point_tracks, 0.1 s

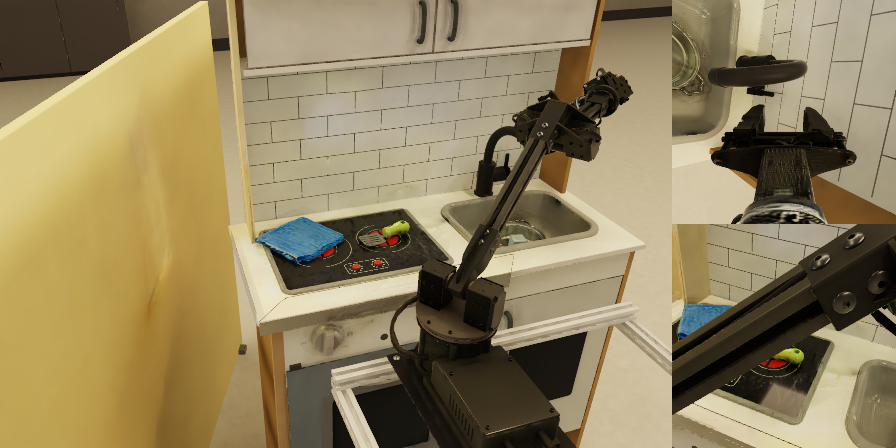R 363 -170 1087, -53 27 81, -33 -94 10, 44. Camera 528, 0 -87 -49
0: (595.5, 100.8, 0.990)
1: (543.9, 146.2, 1.084)
2: (531.0, 113.5, 1.090)

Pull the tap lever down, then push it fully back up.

done
